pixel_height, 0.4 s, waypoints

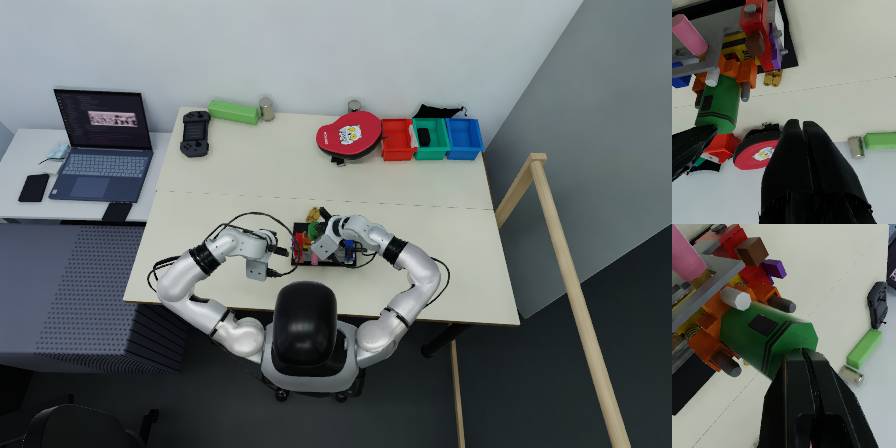R -32 926 486, -60 72 35, -62 -69 37, 0. L -140 886 426, 13 87 47, -96 0 27, 0. Camera 1126, 2 88 48, 100 -2 0

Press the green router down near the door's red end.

R316225220501499501500 L274241240500500500500
